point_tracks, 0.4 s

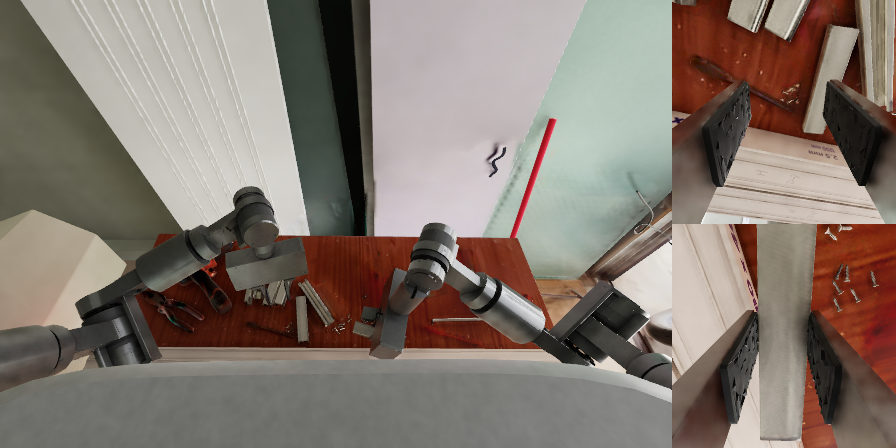R 96 259 763, -15 56 81, 28 -76 58, 25. L -145 182 803, 4 71 71, 96 -21 16, 42. Base. Head 0 52. Camera 855, 0 -61 -79
0: (390.8, 315.7, 0.666)
1: (374.4, 341.7, 0.750)
2: (378.3, 323.4, 0.776)
10: (269.4, 267.1, 0.718)
11: (290.3, 293.3, 0.808)
12: (265.9, 299.4, 0.798)
base: (0.000, 0.000, 0.000)
head: (0.000, 0.899)

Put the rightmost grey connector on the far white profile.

0: (412.2, 336.7, 0.641)
1: (394.7, 357.8, 0.730)
2: (394.2, 348.8, 0.742)
10: (294.8, 282.5, 0.738)
11: (311.7, 308.1, 0.825)
12: (287.8, 311.2, 0.820)
base: (0.000, 0.000, -0.002)
head: (0.000, 0.898)
